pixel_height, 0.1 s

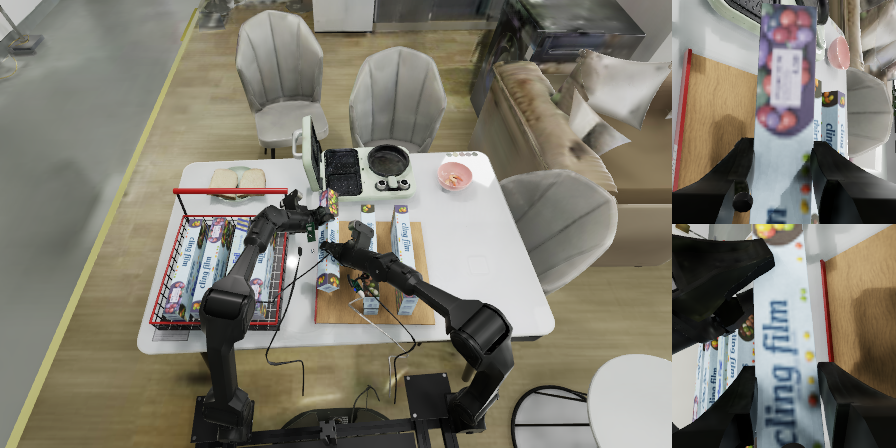R -21 865 505, -58 60 55, 72 69 1, 41. L -43 860 601, 64 64 42, 71 -71 -1, 37. Camera 1055, -1 82 57, 100 1 0

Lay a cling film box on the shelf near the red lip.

R332250195500500501481 L325222195500500500525
